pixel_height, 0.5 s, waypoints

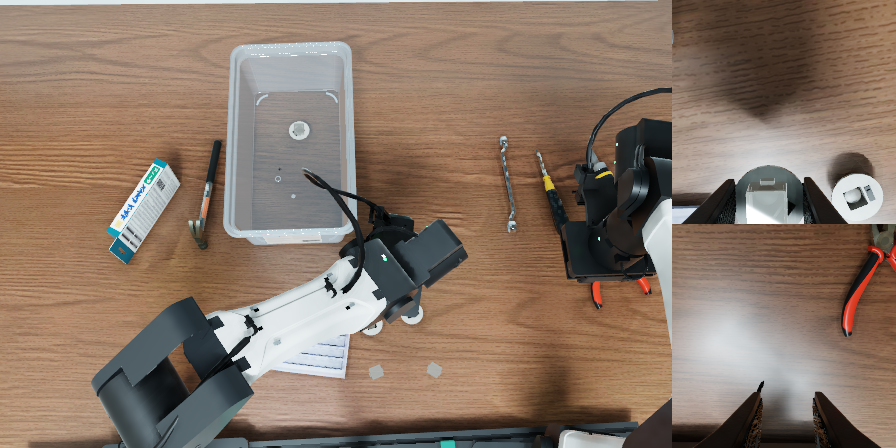R 296 784 220, -1 100 -2, 100 1 3, 25. L 34 864 222, 0 96 29, 99 4 -15, 32. Camera 926, -3 94 34, 100 3 0

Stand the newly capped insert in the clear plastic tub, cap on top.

R586269142500500500499 L373227184503500496497
